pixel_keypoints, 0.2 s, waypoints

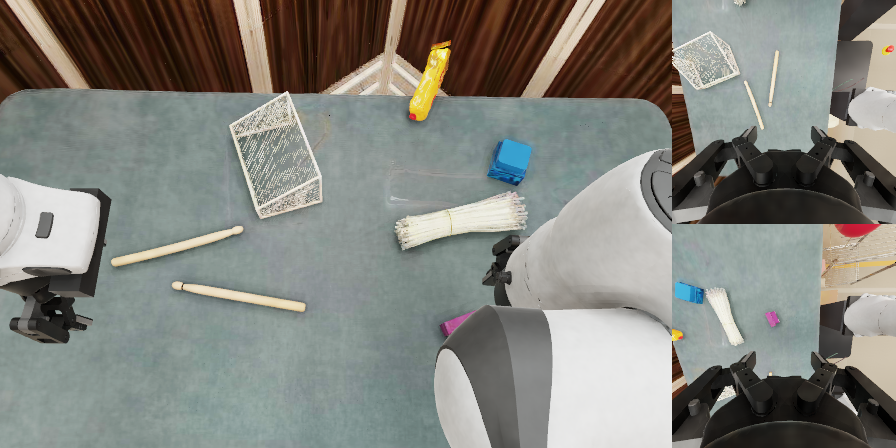R 177 109 547, -3 37 93, -8 92 -37, 85. L -280 65 552, 2 34 94, -1 94 -34, 85. Camera 852, 2 -38 -92

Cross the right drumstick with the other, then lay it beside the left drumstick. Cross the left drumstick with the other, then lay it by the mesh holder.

R637585563606564549606694549 L193506567242624552261497552
